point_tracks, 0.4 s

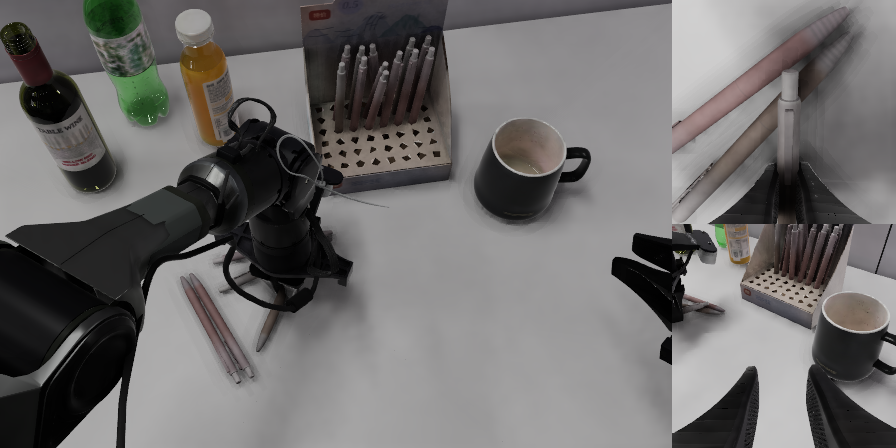R 264 31 591, -66 -39 64, 70 -61 36, 25. L -55 65 751, -1 53 85, 94 31 -17, 9. Camera 697, 0 -50 -87
0: (788.0, 325.6, 0.515)
1: (623.8, 275.5, 0.583)
2: (651.9, 243.0, 0.599)
10: (280.9, 225.6, 0.649)
11: (298.8, 286.5, 0.749)
12: (274.9, 278.2, 0.754)

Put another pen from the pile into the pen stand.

0: (788.0, 325.6, 0.515)
1: (624.0, 275.3, 0.583)
2: (651.9, 242.9, 0.599)
10: (285.8, 208.9, 0.620)
11: (302.4, 269.9, 0.723)
12: (285.1, 264.1, 0.726)
